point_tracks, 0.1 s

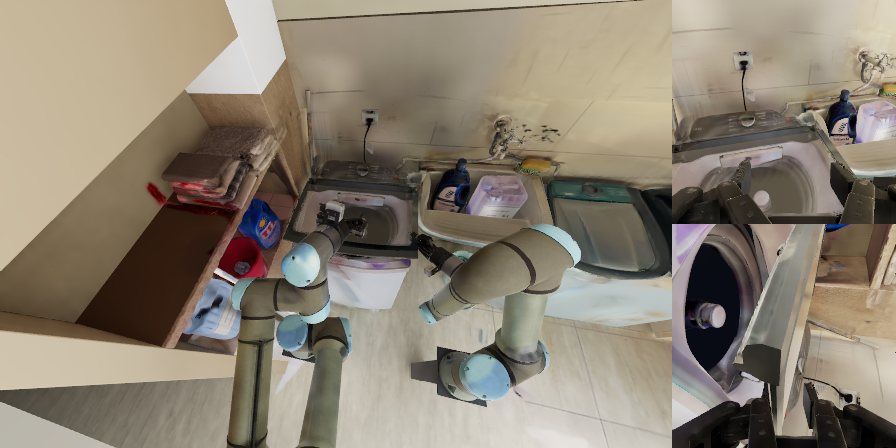R 332 56 986, -52 -53 67, -30 -62 -72, 30. L 46 -33 718, 40 -40 83, 91 29 -29, 72. Camera 1073, -10 -53 -84
0: (437.0, 254.7, 0.906)
1: (414.5, 240.6, 1.004)
2: (413.8, 233.8, 0.968)
10: (335.5, 229.5, 0.619)
11: (365.0, 217.6, 0.704)
12: (337.3, 209.3, 0.731)

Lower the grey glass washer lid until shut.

0: (434.7, 260.3, 0.932)
1: (413.3, 244.1, 1.026)
2: (412.6, 238.6, 0.987)
10: (335.5, 229.5, 0.618)
11: (364.9, 217.5, 0.705)
12: (337.4, 209.3, 0.731)
